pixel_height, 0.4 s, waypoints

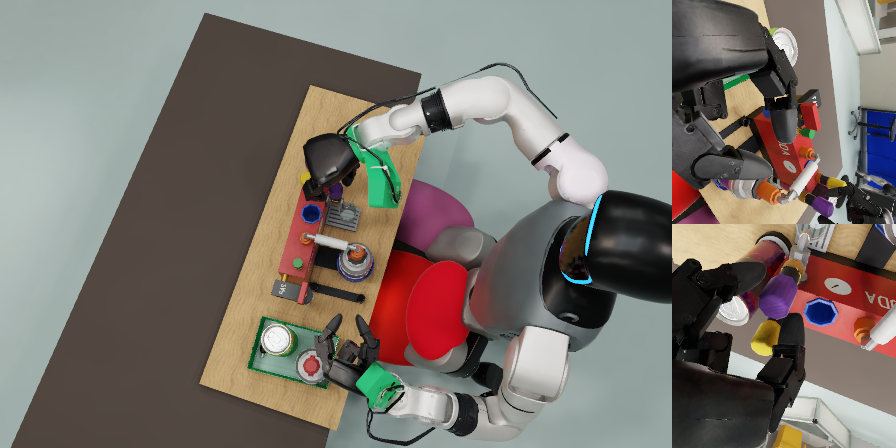R -7 925 310, -1 100 -1, -82 -1 -57, 37, tips 2 62 134, 0 109 127, -42 41 60. L 19 896 71, 4 8 100, 100 0 -4, 21, tips 5 -71 129, 1 -101 124, -42 -41 59. Camera 1110, 0 97 26, 100 0 0

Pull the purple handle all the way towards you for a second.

R335189185500478500507t500500500i500499500m500500500 L349319214500500500505t500500500i500500500
